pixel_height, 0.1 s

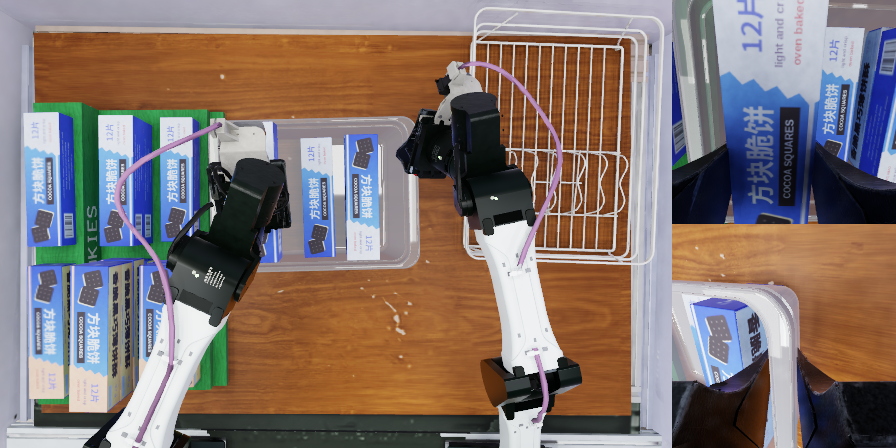R 119 861 108, -39 81 45, 91 42 2, 17. L -115 794 32, 0 85 53, 100 -3 4, 52. Camera 971, 0 100 -2, 100 0 0

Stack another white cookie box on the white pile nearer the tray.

R407151106499501498483 L232188207498502497459
